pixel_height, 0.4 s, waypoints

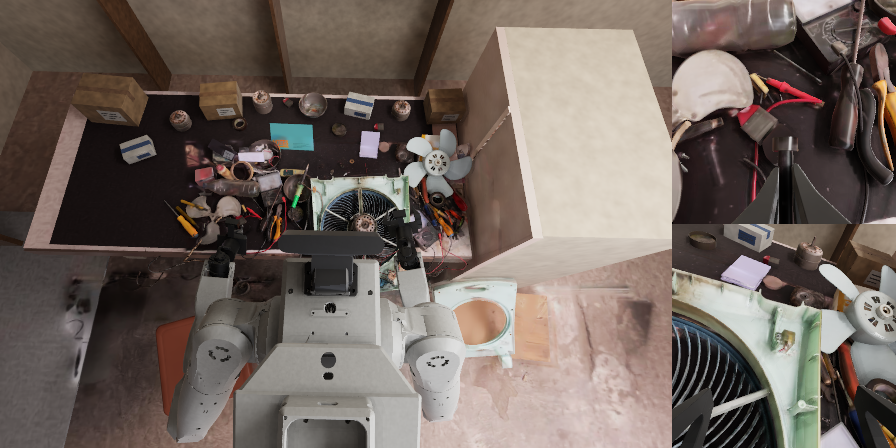R 250 1168 444, 0 35 94, 96 -28 10, 89. L -351 1201 371, 7 67 74, 99 7 -15, 8. Camera 1304, 1 95 32, 100 -1 0

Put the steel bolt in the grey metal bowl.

R401211138500500500499 L261207106496555513492
